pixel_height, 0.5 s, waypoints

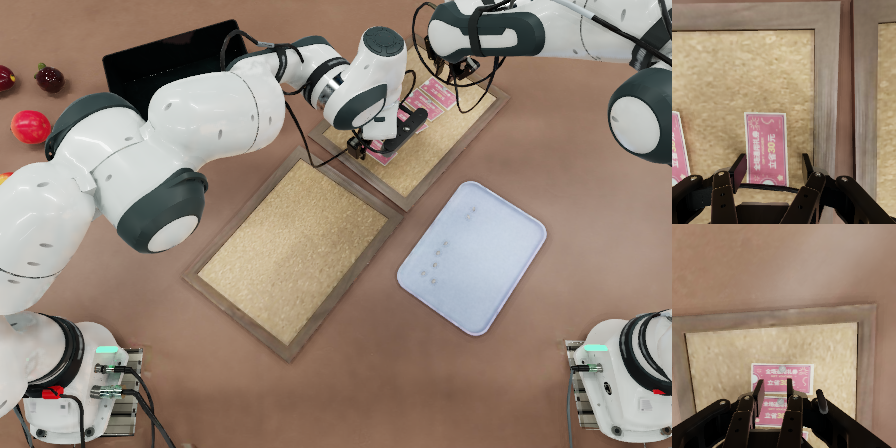R 238 979 716, 0 100 -1, 73 0 -69, 29. L 65 1022 557, -1 100 -1, -68 -2 -73, 65. Camera 1038, -1 94 34, 100 1 0

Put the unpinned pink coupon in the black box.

R445075060500500500500 L373145010501497500501
